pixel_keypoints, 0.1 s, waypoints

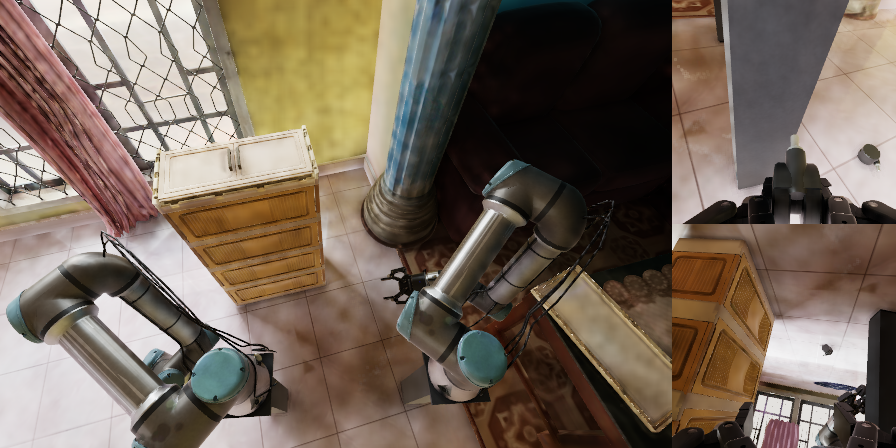R 187 254 1274, -93 21 31, 10 93 -35, 68. L -405 631 1201, 62 63 48, -23 72 -65, 37. Camera 1628, 0 -54 -84

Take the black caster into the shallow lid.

R575597516544590521545618496 L381692505404722506407715482
